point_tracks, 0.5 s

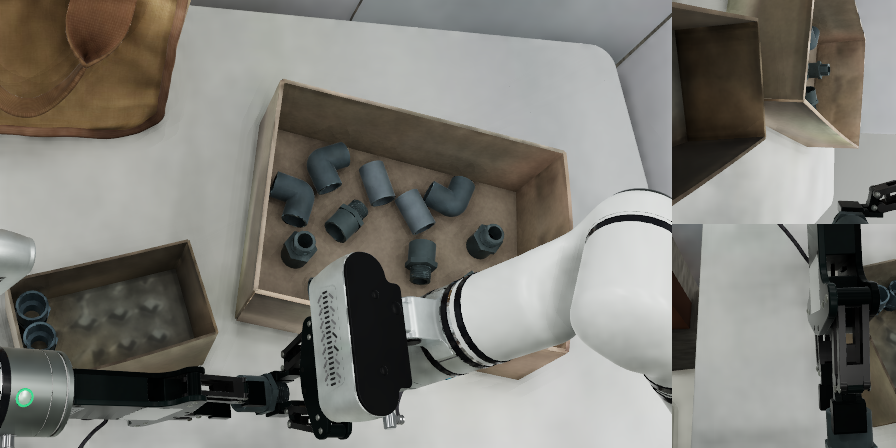R -42 132 744, -63 34 70, -11 -93 35, 19. L -81 133 717, 75 15 64, 65 -34 -68, 39. Camera 855, 29 -37 -88
0: (384.6, 356.2, 0.660)
1: (285.1, 418.1, 0.737)
2: (280.3, 368.2, 0.751)
10: (82.0, 394.5, 0.640)
11: (252.1, 391.4, 0.697)
12: (207.3, 408.6, 0.737)

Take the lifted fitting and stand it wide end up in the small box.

0: (383.9, 358.0, 0.659)
1: (283.3, 407.8, 0.740)
2: (280.9, 382.5, 0.747)
10: (98.5, 392.4, 0.647)
11: (249.2, 394.0, 0.718)
12: (233.9, 399.8, 0.732)
